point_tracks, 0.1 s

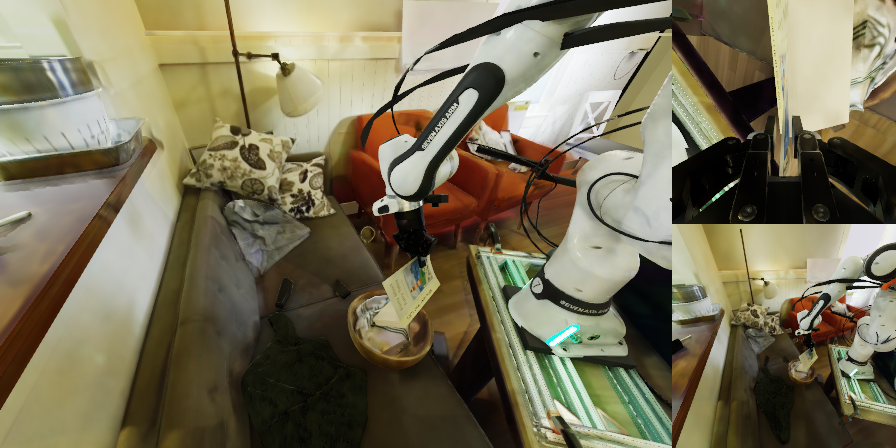R 235 108 704, 29 91 29, -56 -9 82, 15. Camera 900, 0 -79 -61
0: (410.5, 223.4, 0.669)
1: (424.1, 263.3, 0.689)
2: (413.8, 260.7, 0.718)

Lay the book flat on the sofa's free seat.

0: (409.8, 219.6, 0.670)
1: (421.7, 258.5, 0.698)
2: (415.9, 257.0, 0.715)
